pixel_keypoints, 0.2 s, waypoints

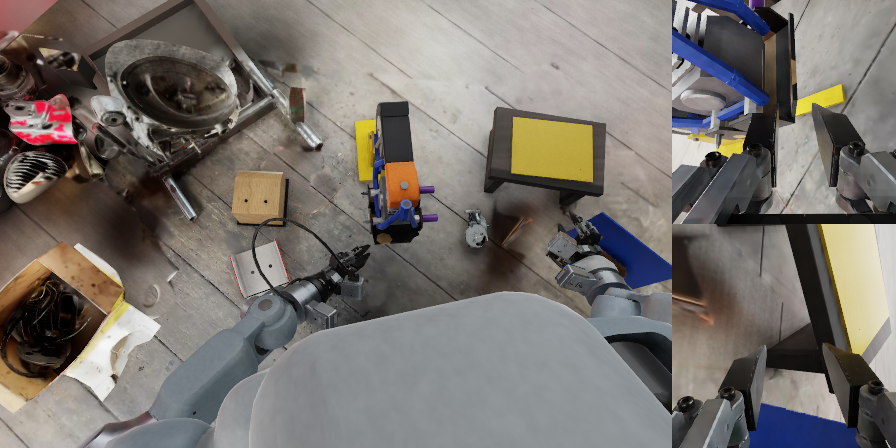R 533 -9 1084, 6 -61 79, 34 -74 -59, 39. L 70 62 1060, 64 -42 64, 4 85 52, 22. Camera 1203, 0 -24 -97

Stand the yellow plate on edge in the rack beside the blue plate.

R736542526714498518731470507 L496580500530554502530528498
